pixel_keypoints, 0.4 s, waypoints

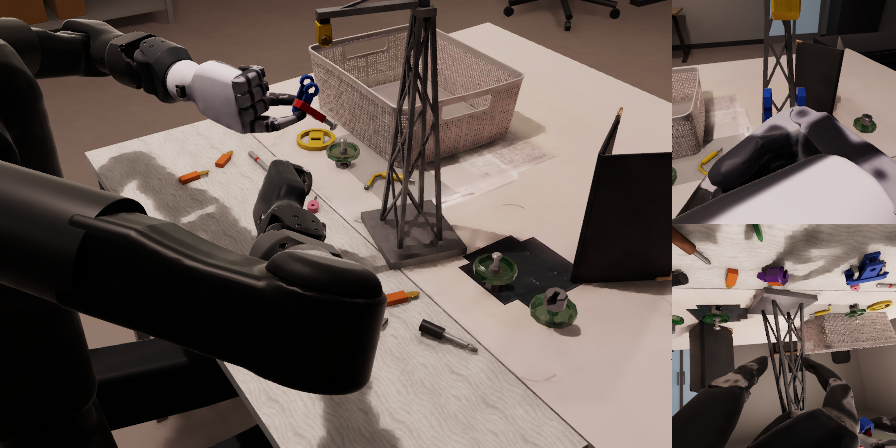R -32 -6 925, 54 7 84, -72 -49 50, 32, tips 6 93 171, 8 146 179, -12 101 122, -23 102 121, -37 101 123. L -51 -154 967, 94 11 33, 22 56 -80, 31, tips 29 107 163, 31 162 168, 30 111 106, 50 114 101, 65 118 97. Camera 683, -1 -82 -58

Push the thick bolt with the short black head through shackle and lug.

R420505554505537520484500531t500499500i500500500m500500500 L382275473475295485469280473t500498500i500500500
